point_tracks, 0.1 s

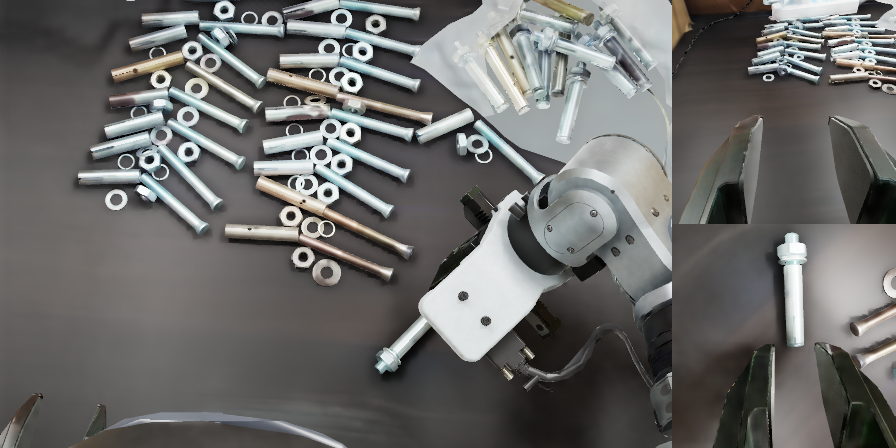R 83 55 748, -43 43 80, -66 -75 5, 21. L -166 119 650, 18 -80 57, 98 19 -4, 35. Camera 759, 0 -31 -95
0: (554.0, 229.5, 0.653)
1: (472.4, 322.5, 0.747)
2: (434.3, 279.2, 0.749)
10: (-3.5, 614.4, 0.582)
11: (109.9, 425.8, 0.649)
12: (23.7, 408.2, 0.651)

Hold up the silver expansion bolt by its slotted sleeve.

0: (537.9, 229.8, 0.661)
1: (465.3, 321.8, 0.757)
2: (425.3, 280.5, 0.759)
10: (-3.3, 614.4, 0.582)
11: (109.7, 425.8, 0.649)
12: (24.5, 408.4, 0.651)
